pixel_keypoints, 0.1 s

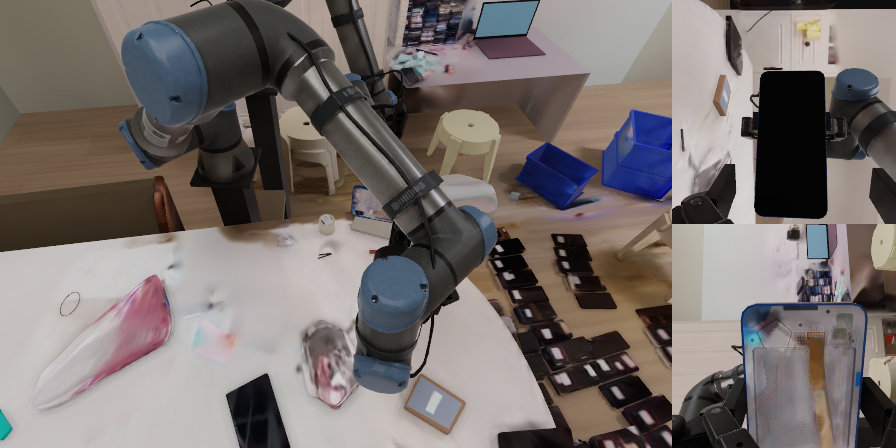R 126 -25 684, 23 -72 66, -2 67 74, 75. L 96 -109 743, 20 76 -61, 0 -63 -78, 87. Camera 687, 0 -65 -76

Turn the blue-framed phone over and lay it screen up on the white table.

R567555503576463520572492478 L530376494547398491542458490
